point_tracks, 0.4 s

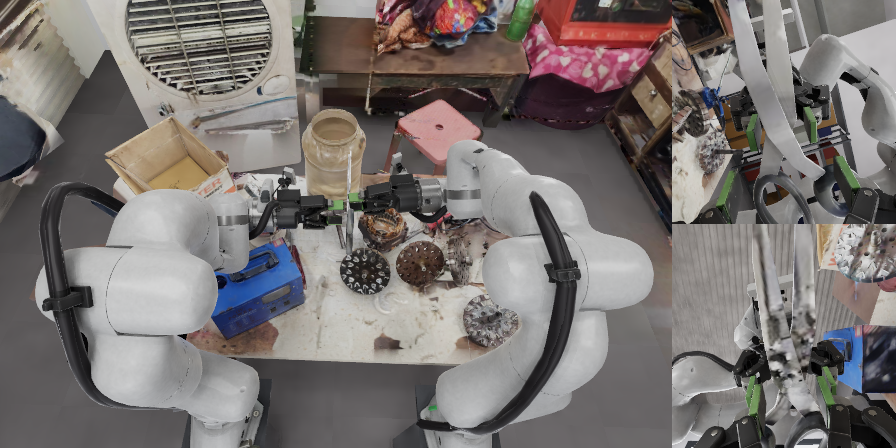R 39 -54 1018, -99 9 -6, -2 40 92, 51. L 17 -27 1007, 100 -2 3, 2 -40 -92, 85. Camera 1170, 2 -55 -83
0: (398.1, 198.5, 1.025)
1: (352.2, 196.2, 0.985)
2: (350.8, 208.8, 1.050)
10: (295.0, 214.1, 1.004)
11: (343.7, 203.8, 0.959)
12: (342.3, 221.5, 1.055)

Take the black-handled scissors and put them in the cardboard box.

0: (398.1, 198.6, 1.025)
1: (351.7, 200.0, 1.004)
2: (351.1, 205.4, 1.032)
10: (300.5, 213.8, 1.004)
11: (349.4, 203.5, 0.959)
12: (347.6, 221.2, 1.056)
